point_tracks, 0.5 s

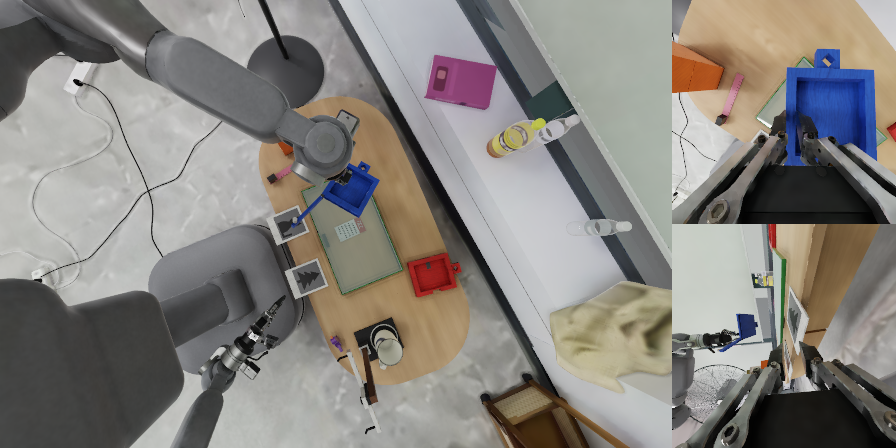R -181 252 795, 62 -76 22, -5 24 97, 25. L -1 -135 668, 7 -6 100, 87 49 -3, 14. Camera 841, 0 -6 -100
0: (258.2, 328.6, 0.769)
1: (281.5, 298.9, 0.773)
2: (283.8, 298.0, 0.817)
10: (332.3, 169.0, 0.548)
11: (341.0, 179.4, 0.667)
12: (330.6, 173.6, 0.668)

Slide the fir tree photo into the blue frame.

0: (258.6, 327.6, 0.787)
1: (282.7, 299.7, 0.790)
2: (284.2, 298.2, 0.835)
10: (332.4, 169.1, 0.548)
11: (339.0, 178.3, 0.667)
12: (332.8, 174.9, 0.668)
